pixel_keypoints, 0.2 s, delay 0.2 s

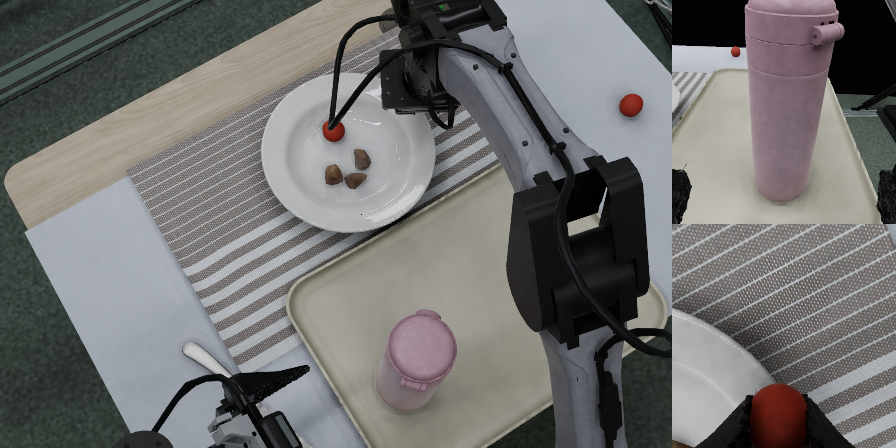R 98 -152 1012, -2 9 100, 100 -6 2, 23. L -13 184 814, 84 -43 34, 53 79 -32, 93. Camera 956, 0 -36 -93

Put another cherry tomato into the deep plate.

R547294478528327482561330480 L377872500519861499456709501
